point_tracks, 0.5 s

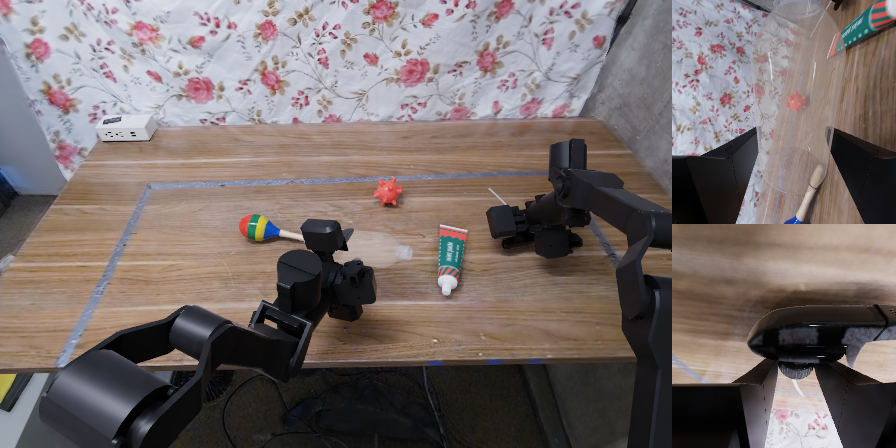R 395 1 826, 3 22 97, -99 14 0, 28. L 27 40 676, 46 -53 72, 23 85 48, 54. Camera 637, -2 -69 -73
0: (550.3, 209.8, 0.710)
1: (532.9, 222.7, 0.826)
2: (510.5, 225.9, 0.826)
10: (317.5, 291.7, 0.590)
11: (355.9, 263.9, 0.694)
12: (346.9, 228.9, 0.659)

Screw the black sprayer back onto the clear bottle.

0: (552.2, 206.7, 0.703)
1: (527.7, 220.9, 0.820)
2: (518.3, 222.3, 0.820)
10: (315.1, 277.3, 0.577)
11: (353.9, 260.1, 0.683)
12: (348.0, 226.8, 0.662)
